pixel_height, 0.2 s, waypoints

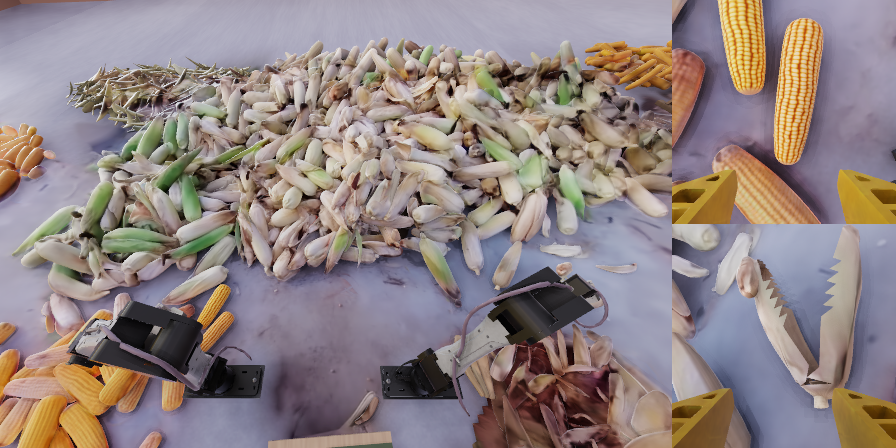R 665 807 359, 64 62 45, 26 38 -89, 56. L -481 793 223, 18 91 38, 91 -1 -41, 55. Camera 943, -2 77 63, 100 3 0

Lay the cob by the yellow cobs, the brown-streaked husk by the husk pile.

R553295133499500501501 L177341149500500500501
